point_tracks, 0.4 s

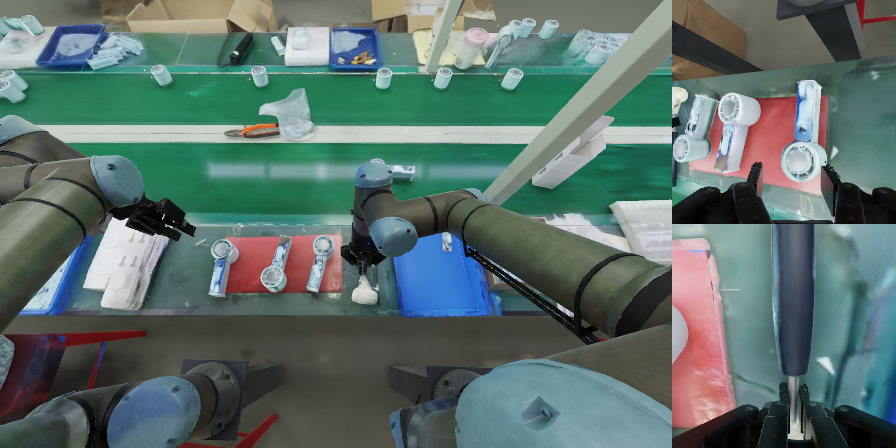R 76 126 755, 0 72 69, 100 0 0, 9. L -364 21 635, 50 51 70, -87 27 42, 51. Camera 760, 0 -43 -90
0: (366.2, 239.7, 0.672)
1: (357.8, 268.6, 0.755)
2: (368.0, 268.6, 0.755)
10: (130.7, 204.3, 0.551)
11: (173.8, 236.6, 0.649)
12: (192.4, 229.0, 0.620)

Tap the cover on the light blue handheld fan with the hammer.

0: (366.9, 237.5, 0.657)
1: (351.0, 267.3, 0.740)
2: (375.9, 267.2, 0.740)
10: (130.7, 204.4, 0.551)
11: (173.9, 236.6, 0.649)
12: (192.4, 229.1, 0.620)
